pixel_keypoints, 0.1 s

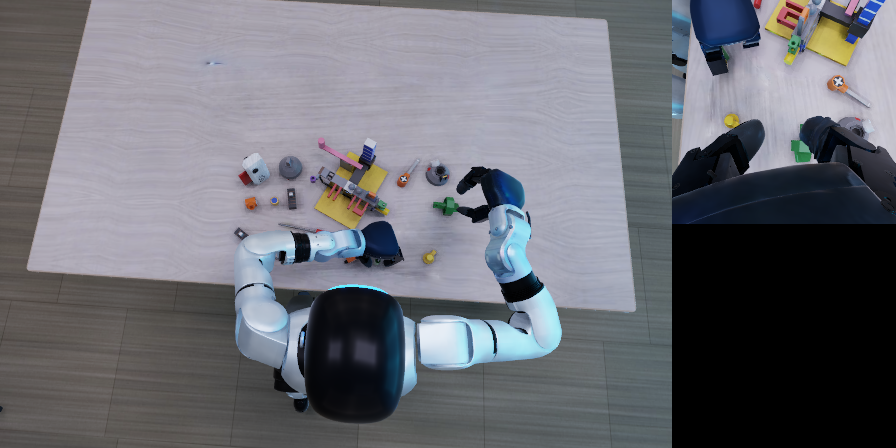R 263 -51 840, -52 17 84, 6 -97 23, 28, tips -17 72 127, -16 107 125, -51 51 53. L 102 92 973, 1 48 88, 100 -4 1, 28, tips 3 65 126, 4 100 132, 43 43 56. Camera 996, 0 -23 -97

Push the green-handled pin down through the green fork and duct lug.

R676443500625482499625445501t500500500 L545525503553557503530558502t500501500i500500500
